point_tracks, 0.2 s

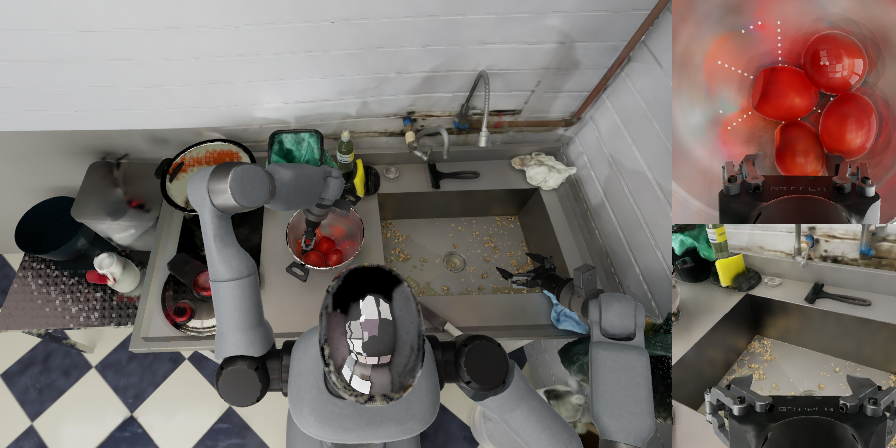R 492 102 1063, -35 -33 88, 90 -36 23, 102. L -99 66 1221, -24 56 79, -10 80 -60, 69. Camera 1150, -1 -49 -87
0: (546.5, 279.5, 0.958)
1: (493.2, 268.4, 1.049)
2: (527.7, 251.9, 1.077)
10: (312.3, 223.3, 1.126)
11: (303.4, 255.9, 1.195)
12: (307.5, 233.2, 1.248)

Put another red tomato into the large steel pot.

10: (312.6, 224.1, 1.126)
11: (303.6, 256.7, 1.194)
12: (307.7, 234.2, 1.247)
